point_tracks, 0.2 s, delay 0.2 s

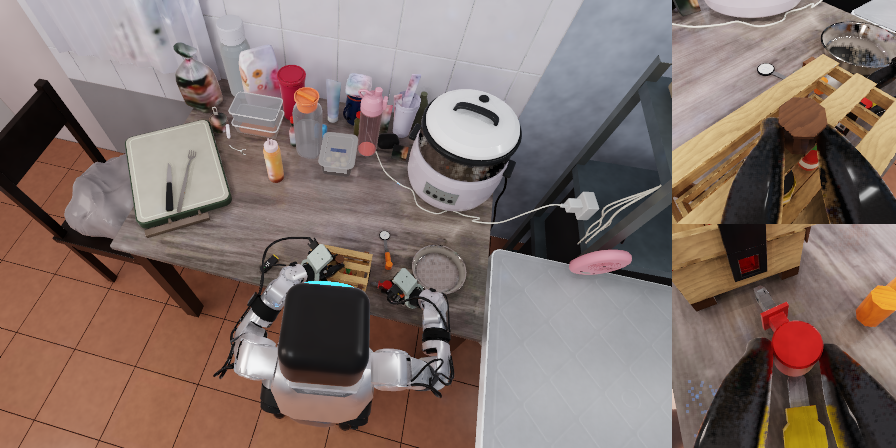R 159 189 1235, -63 -17 76, 65 -66 38, 28. L 6 107 1156, 75 -21 63, 55 73 -41, 20. Camera 1191, 2 -51 -86
0: (419.9, 299.0, 1.144)
1: (384.1, 292.4, 1.226)
2: (393.5, 281.0, 1.244)
10: (304.2, 274.1, 1.081)
11: (342.0, 267.4, 1.148)
12: (334.2, 256.6, 1.164)

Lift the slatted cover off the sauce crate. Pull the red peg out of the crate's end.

0: (419.9, 299.0, 1.143)
1: (386.7, 289.0, 1.231)
2: (390.7, 284.2, 1.238)
10: (302.1, 263.4, 1.027)
11: (339.6, 252.9, 1.098)
12: (335.4, 247.4, 1.106)
